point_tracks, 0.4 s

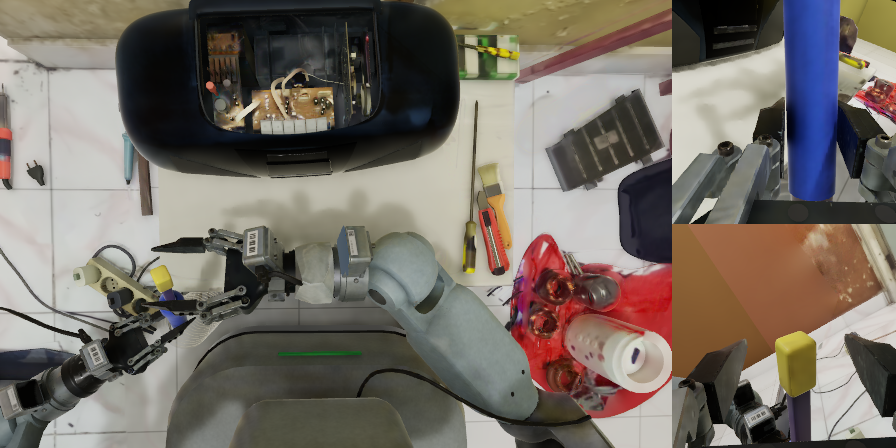R -208 60 404, -99 0 -16, -7 -88 46, 65. L -254 151 591, 85 -51 16, 53 81 -23, 28. Camera 874, 5 2 -100
0: (261.9, 273.6, 0.423)
1: (149.4, 312.9, 0.384)
2: (161.6, 242.4, 0.424)
10: (118.7, 353.7, 0.572)
11: (191.9, 325.9, 0.585)
12: (179.4, 300.9, 0.596)

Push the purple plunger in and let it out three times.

0: (315.7, 268.6, 0.411)
1: (205.3, 308.8, 0.372)
2: (212.4, 236.4, 0.412)
10: (118.8, 353.9, 0.571)
11: (188.5, 318.7, 0.588)
12: (183.3, 308.3, 0.592)
